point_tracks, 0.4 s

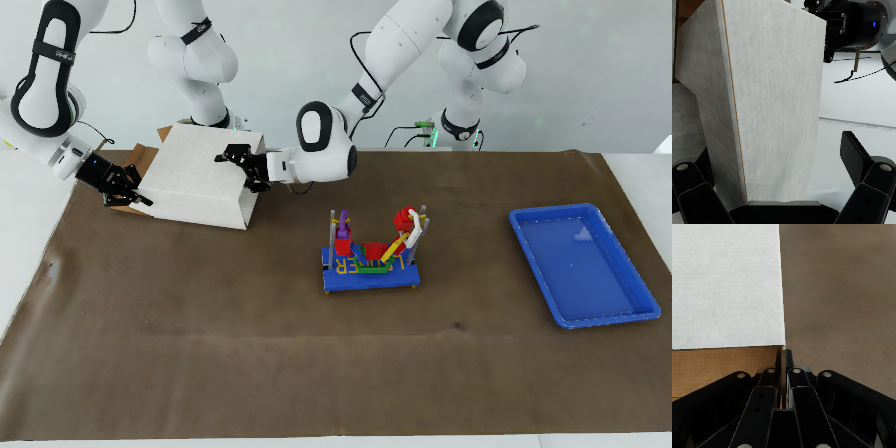R -481 -58 1014, 71 51 49, -19 80 -57, 4. L -285 -135 1014, -94 3 33, -28 -60 -75, 87. Camera 876, 2 -58 -82
0: (101.2, 174.2, 0.955)
1: (150.1, 197.6, 1.020)
2: (145.8, 204.8, 1.007)
10: (266.0, 167.7, 0.974)
11: (213.8, 156.0, 0.973)
12: (234.5, 185.2, 1.054)

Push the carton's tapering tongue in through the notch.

0: (101.0, 174.2, 0.954)
1: (149.5, 198.3, 1.018)
2: (145.9, 204.3, 1.006)
10: (275.7, 169.3, 0.988)
11: (223.5, 159.1, 0.985)
12: (243.5, 187.6, 1.066)
